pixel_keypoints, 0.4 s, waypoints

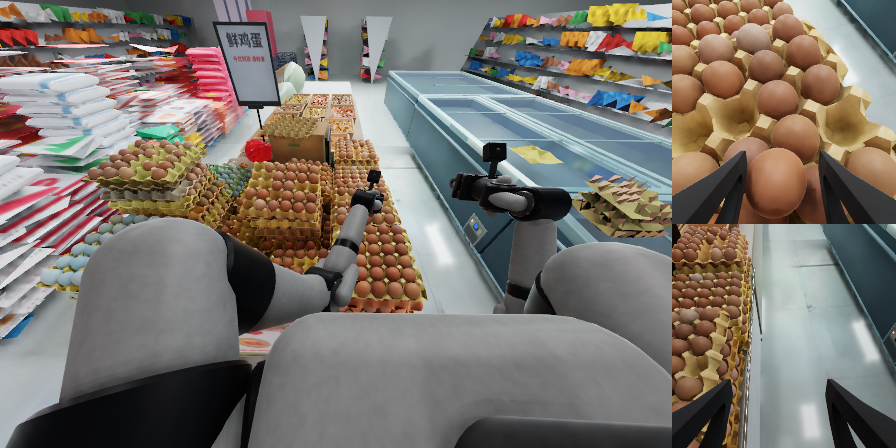R 381 -123 565, 7 -36 93, 100 7 -5, 60. L 145 -101 777, 29 -16 94, 93 26 -25, 46. Base. Camera 738, 1 -70 -72

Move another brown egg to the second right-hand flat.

R653451500611438501641440499 L532451434543453445529449442 B500500500
